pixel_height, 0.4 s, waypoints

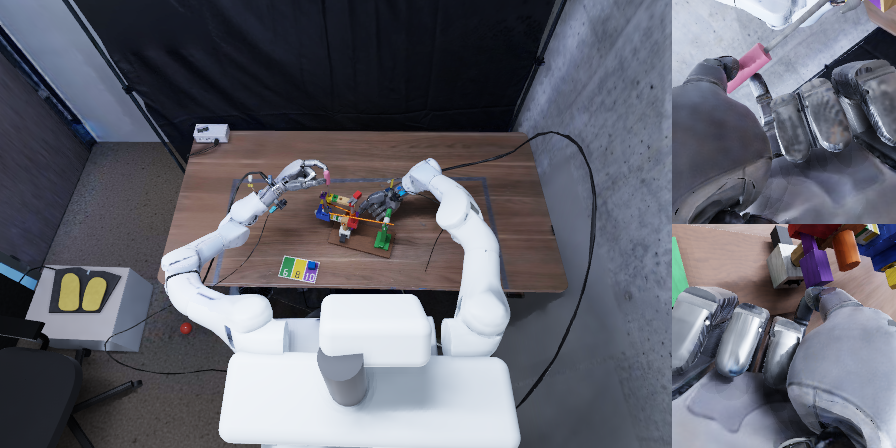R 49 1237 729, -87 18 -46, -16 -98 -8, 0, tips -41 -164 229, -43 -167 233, -25 -147 137, -3 -149 133, 15 -155 126. L -55 964 693, 94 -1 -35, 35 9 93, 13, tips -67 156 224, -69 179 226, -35 153 129, -16 156 127, 5 164 120. Camera 1321, -2 88 48, 100 2 0

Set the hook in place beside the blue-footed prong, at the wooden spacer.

R357212084500500500500t500500500i500500500 L326178351500500500487t500500500i500500500r500500500
